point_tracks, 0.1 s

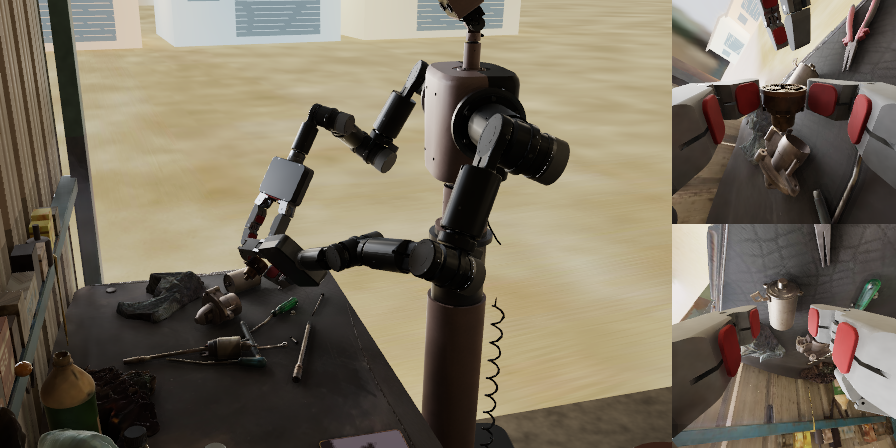R -223 67 1982, -40 91 -5, 67 25 -70, 70. L -204 105 1839, -50 8 86, 66 68 32, 26. Base. Camera 856, 0 -94 -34
0: (273.9, 208.8, 1.988)
1: (247.3, 243.4, 2.013)
2: (266.3, 252.2, 1.950)
10: (277.4, 262.7, 1.735)
11: (264.0, 269.9, 1.846)
12: (251.7, 258.3, 1.832)
base: (0.000, 0.000, 0.000)

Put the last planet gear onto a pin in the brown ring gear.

0: (273.9, 208.8, 1.988)
1: (247.4, 243.5, 2.013)
2: (266.3, 252.2, 1.950)
10: (277.5, 262.7, 1.736)
11: (260.9, 266.9, 1.843)
12: (255.0, 261.3, 1.836)
